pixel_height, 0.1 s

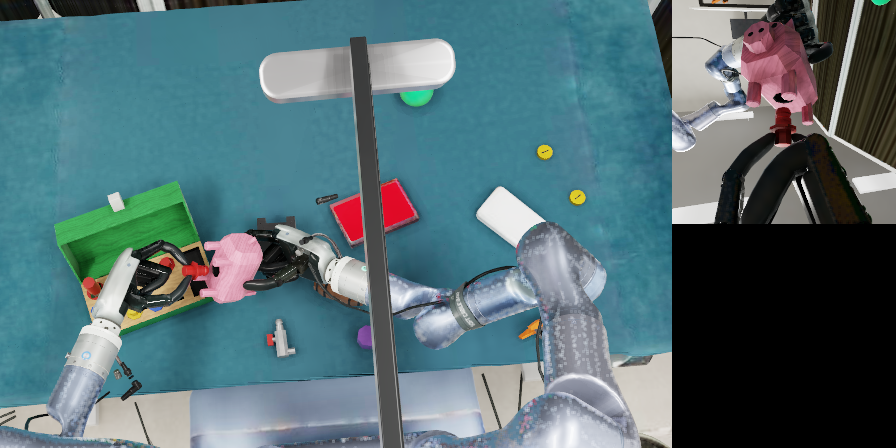R -140 1191 377, -89 -32 -33, -43 34 83, 60, tips -12 87 128, -24 136 147, -25 78 85, -39 80 71, -56 81 63. L -210 1145 361, 95 -17 27, -27 2 96, 14, tips 28 96 115, 53 112 138, 40 78 77, 54 79 64, 69 81 54. Camera 1331, 0 94 35, 100 0 0

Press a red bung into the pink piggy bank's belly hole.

R242270140500500500454t500500500i500500500 L192270185500500500486t500500500i500500500m500500500
